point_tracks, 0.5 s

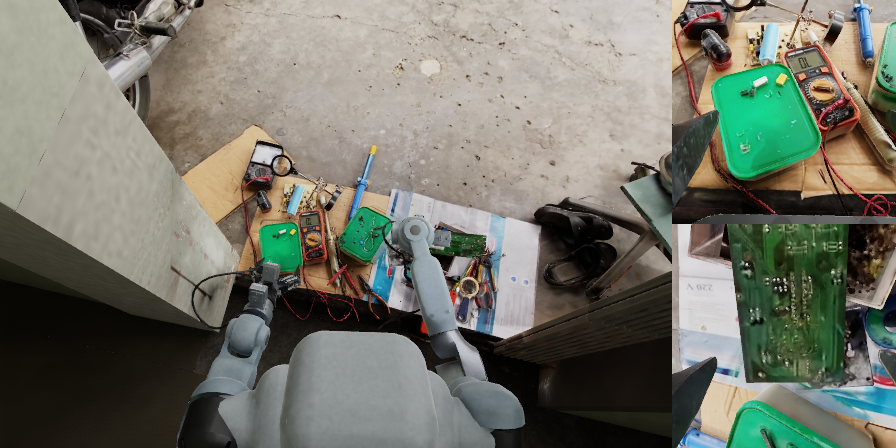R 255 52 1466, 18 8 98, -11 99 -6, 101. L -157 108 1354, 17 -53 83, 98 18 -9, 101. Camera 1516, -1 -36 -93
0: (416.7, 238.5, 1.349)
1: (419.1, 221.3, 1.470)
2: (415.2, 259.7, 1.462)
10: (269.8, 287.8, 1.254)
11: (302.2, 265.2, 1.348)
12: (261.7, 257.3, 1.359)

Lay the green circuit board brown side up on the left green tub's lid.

0: (418.2, 234.8, 1.380)
1: (419.9, 227.7, 1.503)
2: (417.4, 252.7, 1.491)
